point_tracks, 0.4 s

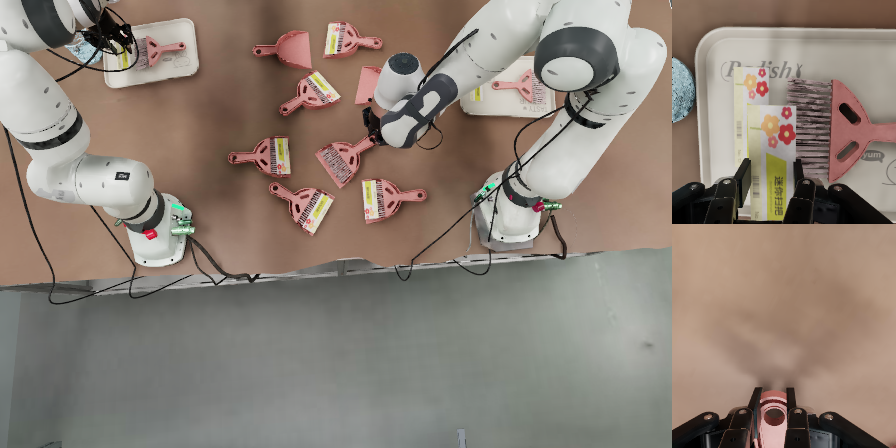R 117 -267 1228, -10 29 95, 56 80 -19, 24. L -681 -553 1242, -1 21 98, 98 -20 5, 39. Camera 1161, -1 -22 -98
0: (381.5, 118.1, 1.114)
1: (369.2, 133.8, 1.232)
2: (377.3, 144.4, 1.224)
10: (100.4, 23.5, 1.125)
11: (131.6, 48.6, 1.244)
12: (112.7, 51.9, 1.241)

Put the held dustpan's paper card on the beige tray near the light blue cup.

0: (381.5, 118.0, 1.114)
1: (371.4, 136.6, 1.230)
2: (375.2, 141.5, 1.226)
10: (96.0, 24.1, 1.163)
11: (121.4, 49.8, 1.281)
12: (115.3, 50.9, 1.280)
